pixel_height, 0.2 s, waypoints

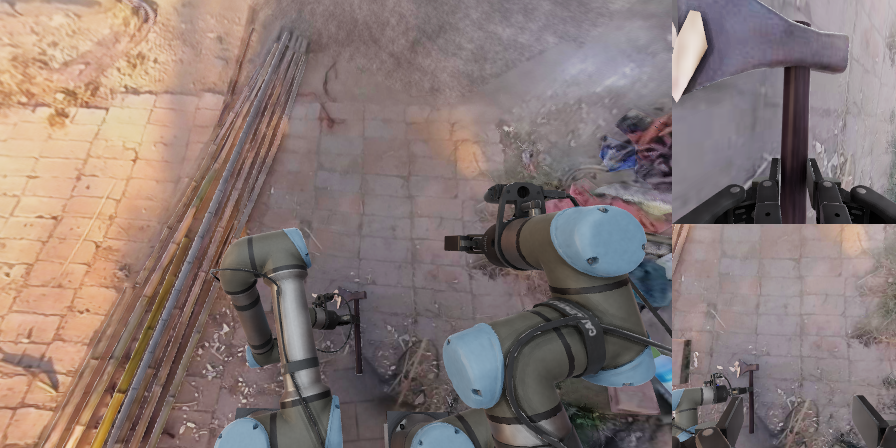R 274 571 295, 0 89 46, 100 2 -4, 87. L 69 1299 328, 79 61 11, 61 -79 -2, 25. Camera 1353, -1 86 52, 100 1 0

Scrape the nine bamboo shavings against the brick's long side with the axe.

L346321055500502500476
